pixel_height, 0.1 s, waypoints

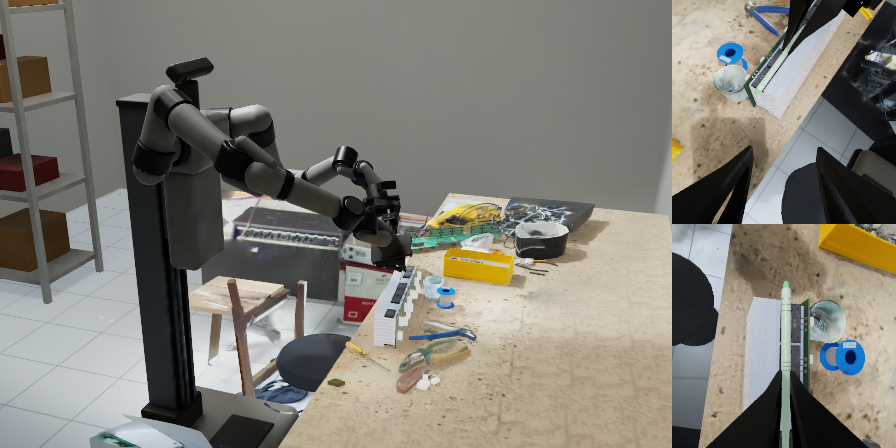R 167 733 1687, 38 80 46, 92 -31 -23, 6. L 135 690 1837, 19 67 -72, -97 -1 -26, 49. Camera 833, 0 34 94, 100 0 0

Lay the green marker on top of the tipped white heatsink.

R403269097500503499494 L386231143500500500501
